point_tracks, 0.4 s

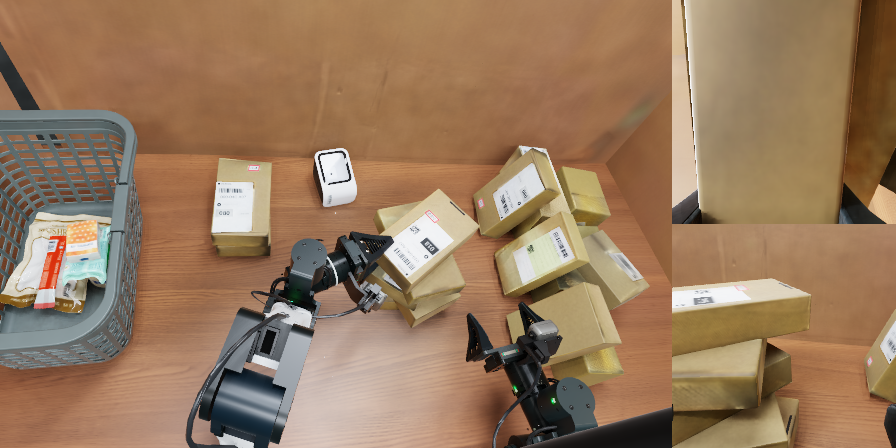R 288 161 811, -27 -83 48, 95 -15 27, 103. L 89 44 849, 87 -34 35, -13 54 83, 43. Camera 921, 13 -53 -84
0: (528.4, 381.1, 0.753)
1: (466.7, 321.1, 0.794)
2: (525.4, 307.1, 0.827)
10: (327.1, 271.4, 0.806)
11: (379.9, 255.3, 0.875)
12: (387.2, 238.8, 0.823)

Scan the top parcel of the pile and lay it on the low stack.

10: (328.2, 258.1, 0.779)
11: (385.1, 233.7, 0.826)
12: (386.1, 226.8, 0.810)
